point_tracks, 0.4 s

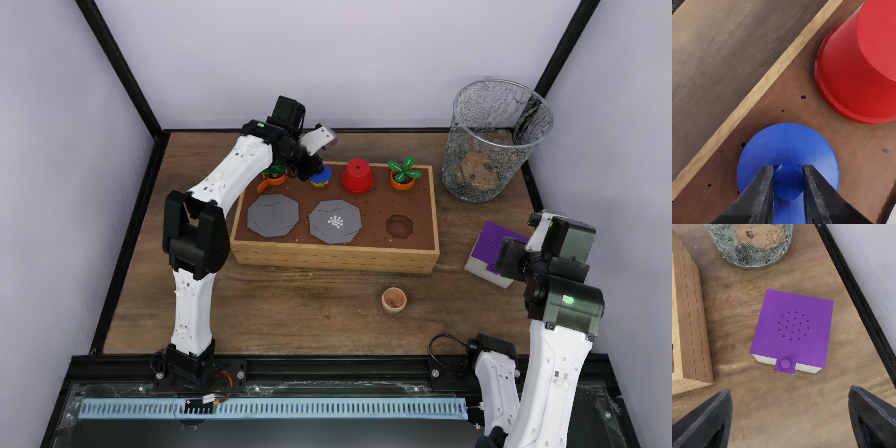R 360 56 763, 21 -19 96, 96 24 -16, 60. L -47 -144 1000, 46 14 88, 59 69 -42, 15. Camera 938, 0 -53 -85
0: (540.5, 272.2, 0.648)
1: (501.4, 247.7, 0.770)
2: (544.1, 258.3, 0.757)
10: (290.8, 152.9, 0.895)
11: (321.3, 171.4, 0.993)
12: (313.5, 162.8, 1.008)

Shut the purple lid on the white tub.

0: (540.6, 272.3, 0.647)
1: (501.3, 247.6, 0.769)
2: (544.0, 258.2, 0.756)
10: (291.4, 153.0, 0.893)
11: (323.0, 173.4, 0.989)
12: (311.8, 161.9, 1.009)
